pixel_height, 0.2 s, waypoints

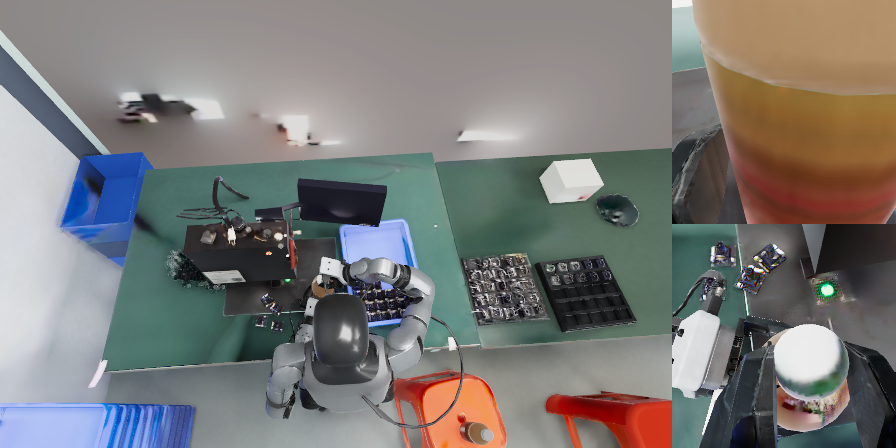R -53 1017 349, -74 67 8, 11 1 99, 31. L -54 1138 351, 29 15 94, 95 1 -30, 78. Camera 1204, -1 88 47, 100 1 0

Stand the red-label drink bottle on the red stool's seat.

R322279187500500500469 L325290072502502499501
